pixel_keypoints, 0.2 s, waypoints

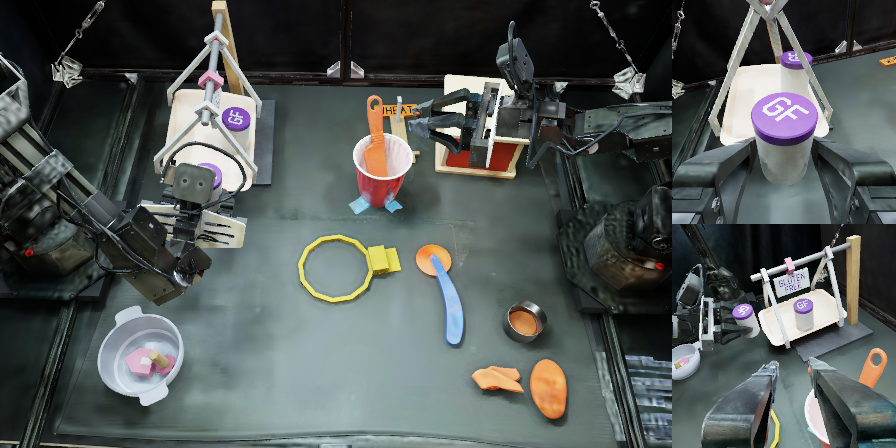R 115 -148 740, -95 -16 27, 30 -69 66, 22. L -204 -52 831, 2 -60 80, 98 18 11, 45. Camera 812, 0 -52 -85

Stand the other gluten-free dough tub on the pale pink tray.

R671356500579357498585329502 L353512508379444504366441510
